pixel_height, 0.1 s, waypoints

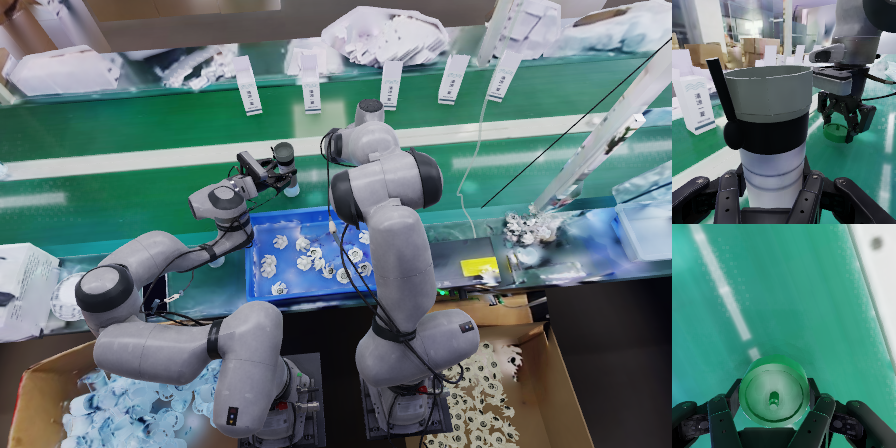R 84 1153 820, -1 100 2, 30 -1 95, 70. L -175 1056 791, 74 27 62, 64 1 -77, 54. Camera 1189, -1 88 48, 100 2 0

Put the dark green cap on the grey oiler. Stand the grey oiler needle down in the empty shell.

R357167106497490499460 L289167133499500499460
